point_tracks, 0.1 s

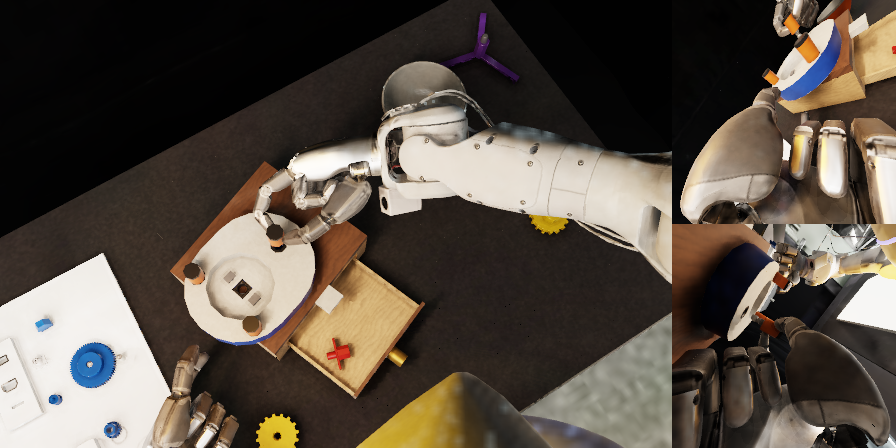R -71 12 832, -54 84 8, 75 52 -41, 20, tips -41 -80 193, -38 -109 197, -22 -78 99, -2 -81 93, 16 -87 81. L -168 171 846, 36 -89 28, 0 30 95, 54, tips -49 65 193, -48 133 199, -20 79 100, 0 81 94, 18 85 83. Camera 955, 0 -30 -95
0: (331.0, 151.5, 0.823)
1: (267.1, 225.1, 0.840)
2: (290.0, 242.1, 0.824)
3: (-0.041, -0.080, 0.193)
4: (-0.038, -0.109, 0.197)
5: (-0.022, -0.078, 0.099)
6: (-0.002, -0.081, 0.093)
7: (0.016, -0.087, 0.081)
10: (161.6, 453.9, 0.812)
11: (207.9, 362.8, 0.881)
12: (196.8, 356.3, 0.811)
13: (-0.049, 0.065, 0.193)
14: (-0.048, 0.133, 0.199)
15: (-0.020, 0.079, 0.100)
16: (0.000, 0.081, 0.094)
17: (0.018, 0.085, 0.083)

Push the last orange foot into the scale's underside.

0: (330.9, 152.3, 0.825)
1: (272.9, 229.9, 0.838)
2: (284.4, 238.4, 0.830)
3: (-0.042, -0.079, 0.193)
10: (161.5, 453.9, 0.812)
11: (207.9, 362.9, 0.882)
12: (196.7, 356.3, 0.810)
14: (-0.048, 0.132, 0.199)
